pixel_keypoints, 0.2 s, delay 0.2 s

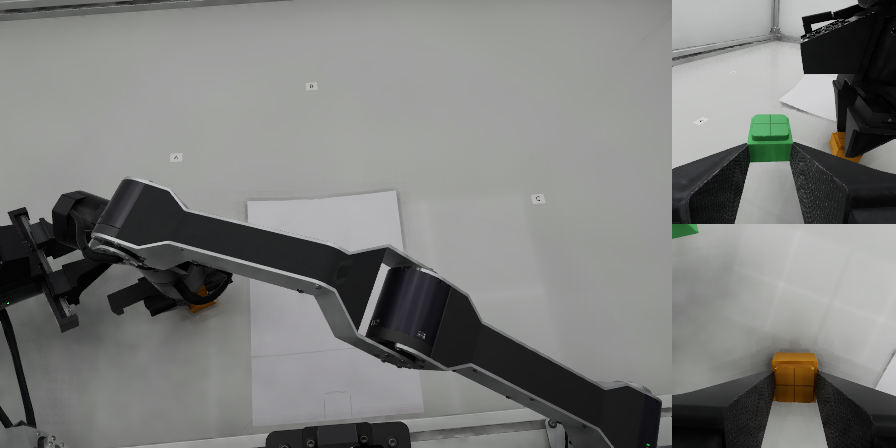R -180 92 704, 0 39 92, 91 -39 17, 31. L -283 25 680, 78 -34 52, 55 77 -33, 32. Camera 704, 0 -39 -92

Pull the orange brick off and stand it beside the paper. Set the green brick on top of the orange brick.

R338562502337622499389588504 L172585500280539507273520492
